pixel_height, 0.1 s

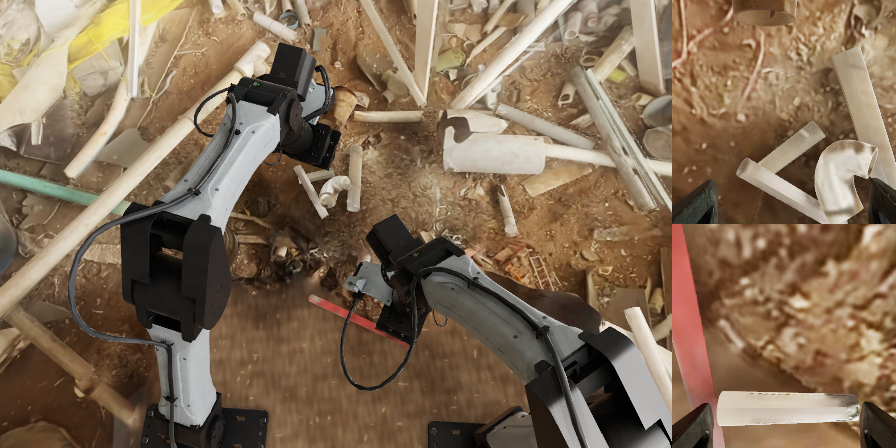R 112 782 151, -1 100 -4, 42 4 91, 72. L -50 698 428, 21 93 29, 92 -9 -38, 78. Camera 801, -1 93 38, 100 1 0

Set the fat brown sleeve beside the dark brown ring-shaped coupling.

R403312019500500500501 L315136102501499505501
